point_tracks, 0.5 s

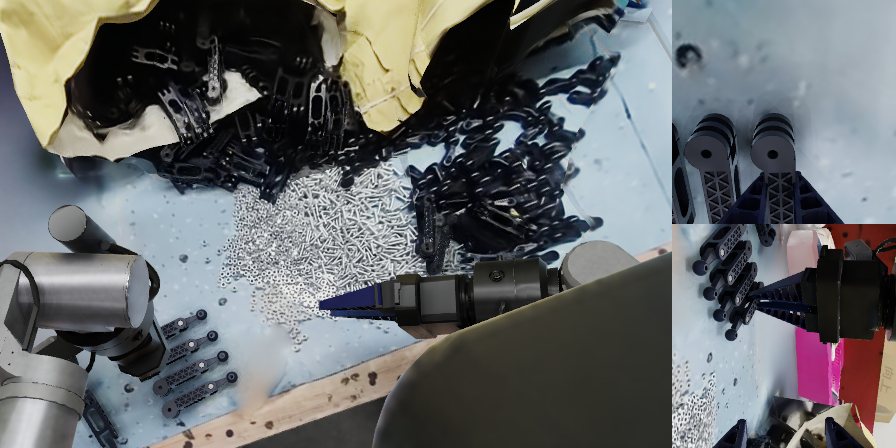R -3 96 881, -95 15 27, -30 -28 -91, 40. L -227 140 978, 0 31 95, -45 -85 27, 14. Camera 998, 0 -31 -95
0: (438.8, 296.7, 0.849)
1: (340.9, 314.8, 0.909)
2: (324.3, 305.3, 0.854)
10: (129.0, 317.8, 0.864)
11: (147.5, 324.6, 0.983)
12: (158.2, 348.8, 0.973)

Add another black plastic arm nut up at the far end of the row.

0: (438.8, 296.8, 0.849)
1: (340.9, 314.9, 0.909)
2: (324.3, 305.3, 0.854)
10: (130.1, 318.0, 0.867)
11: (146.2, 319.5, 0.988)
12: (161.6, 354.3, 0.975)
